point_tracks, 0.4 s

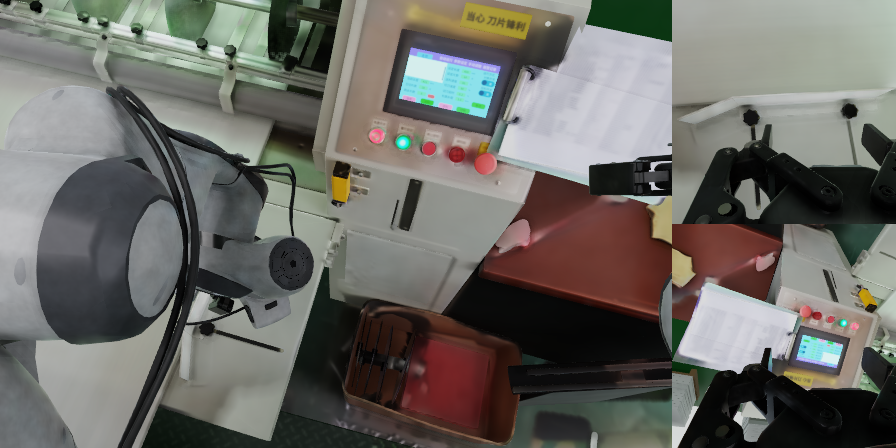R 306 -49 513, -2 -7 100, -100 6 -2, 88. L -210 96 962, -45 13 89, 37 -87 31, 88. Camera 1098, 0 -41 -91
0: (731.8, 172.2, 0.394)
1: (689.5, 173.0, 0.514)
2: (584.8, 179.3, 0.512)
10: (243.7, 271.8, 0.856)
11: (237.8, 249.4, 0.979)
12: (213.1, 300.6, 0.945)

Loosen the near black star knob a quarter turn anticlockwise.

10: (260.1, 289.8, 0.892)
11: (261.3, 269.8, 1.020)
12: (228.6, 313.9, 0.982)
